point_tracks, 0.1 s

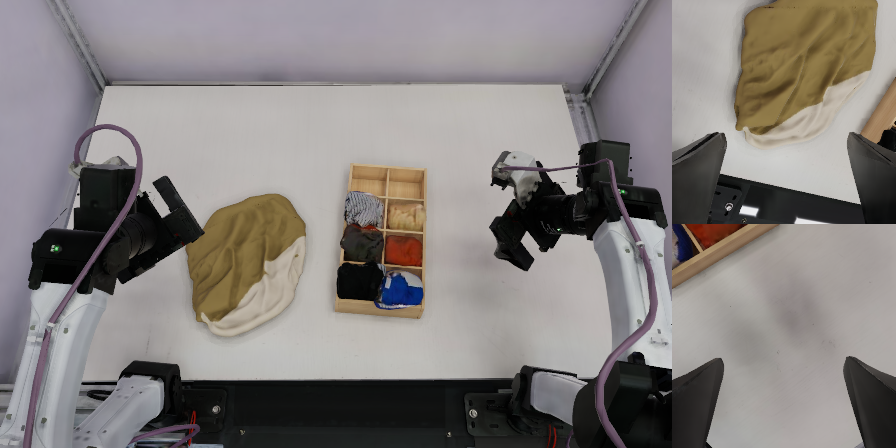R 293 11 879, -48 1 88, 58 -74 33, 86. L -260 25 824, -2 -17 99, 85 -52 -7, 86. Camera 947, 0 -50 -87
0: (575.8, 231.4, 0.774)
1: (496.8, 255.3, 0.862)
2: (527.2, 207.5, 0.896)
10: (143.3, 257.6, 0.706)
11: (197.5, 222.0, 0.820)
12: (141.2, 257.6, 0.828)

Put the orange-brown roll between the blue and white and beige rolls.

0: (584.1, 233.2, 0.766)
1: (501.8, 254.6, 0.853)
2: (533.5, 206.9, 0.887)
10: (143.3, 257.7, 0.706)
11: (197.8, 221.8, 0.820)
12: (140.9, 257.7, 0.828)
